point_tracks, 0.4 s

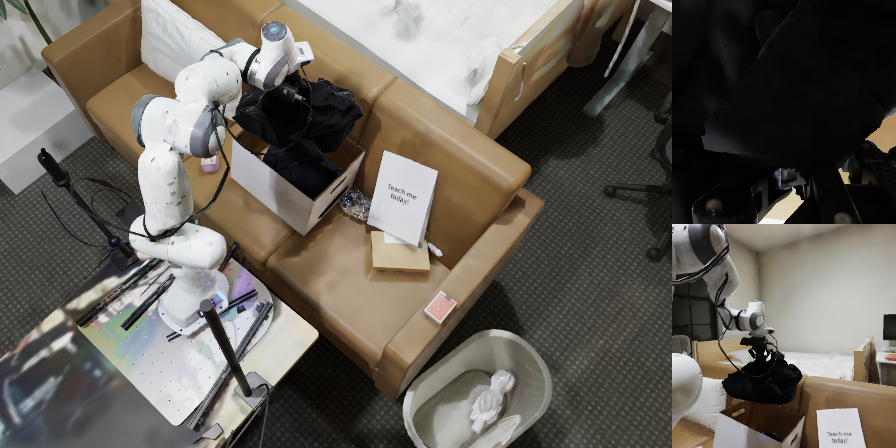R -143 -443 1855, 6 23 97, -90 -41 15, 16. Camera 1993, 0 -46 -89
0: (287.0, 70.9, 1.738)
1: (297.3, 90.8, 1.852)
2: (287.5, 86.7, 1.857)

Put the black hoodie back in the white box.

0: (291.8, 87.4, 1.805)
1: (299.5, 105.3, 1.920)
2: (295.0, 102.1, 1.924)
